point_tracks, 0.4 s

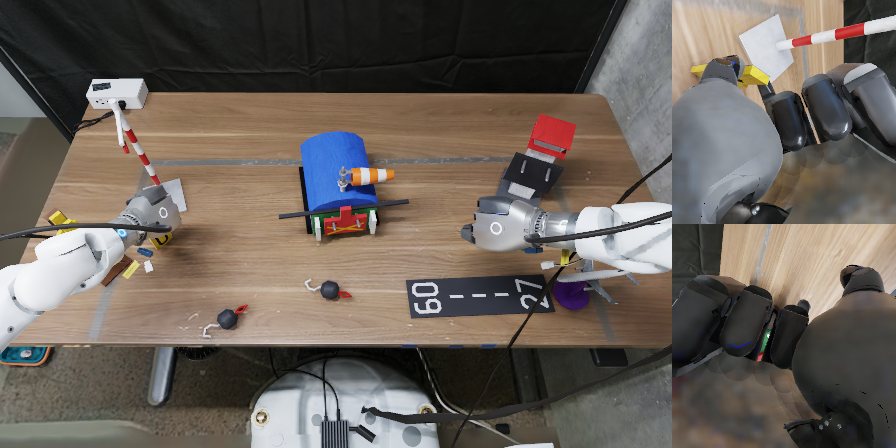R 290 12 827, 29 -25 92, 92 33 -20, 41, tips -84 -138 224, -81 -189 225, -38 -138 130, -17 -140 127, 0 -150 119. L -391 -2 926, -63 -5 77, 58 -70 43, 18, tips -53 157 217, -55 187 219, -22 148 125, -2 150 121, 15 159 110. Camera 869, 0 -53 -85
0: (492.4, 250.0, 0.716)
1: (474.3, 224.9, 0.833)
2: (506.5, 235.7, 0.821)
3: (-0.084, -0.138, 0.224)
4: (-0.081, -0.189, 0.225)
5: (-0.038, -0.138, 0.130)
6: (-0.017, -0.140, 0.127)
7: (0.000, -0.150, 0.119)
10: (169.4, 226.1, 0.833)
11: (156.8, 217.0, 0.934)
12: (143.3, 229.4, 0.918)
13: (-0.053, 0.157, 0.217)
14: (-0.055, 0.187, 0.219)
15: (-0.022, 0.148, 0.125)
16: (-0.002, 0.150, 0.121)
17: (0.015, 0.159, 0.110)

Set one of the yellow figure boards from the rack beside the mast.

0: (492.4, 249.9, 0.716)
1: (474.5, 224.9, 0.833)
2: (506.4, 235.6, 0.821)
10: (169.4, 226.4, 0.834)
11: (160.7, 214.0, 0.939)
12: (139.7, 233.2, 0.915)
13: (-0.058, 0.148, 0.220)
14: (-0.057, 0.192, 0.220)
